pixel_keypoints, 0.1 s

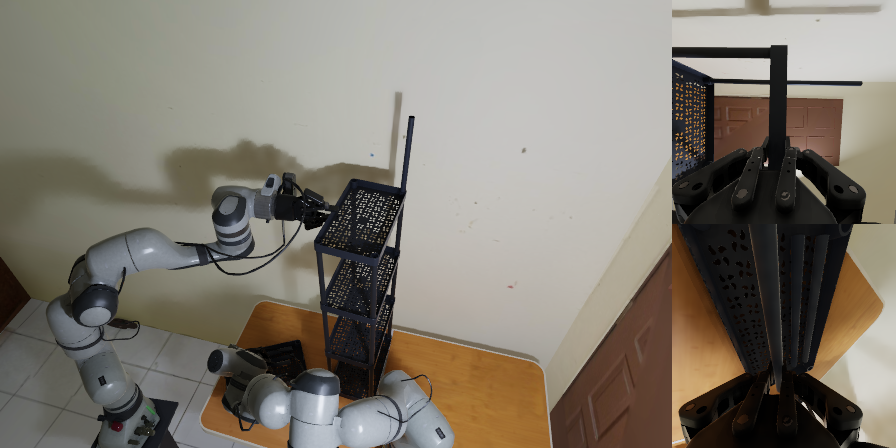R -243 538 1630, 36 32 87, -23 -88 42, 16. L -5 -31 1213, 98 11 -14, -1 -75 -66, 28. Camera 1545, -1 -75 -66

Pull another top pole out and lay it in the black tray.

R421709504437716506437708502 L457477500498480508498487493
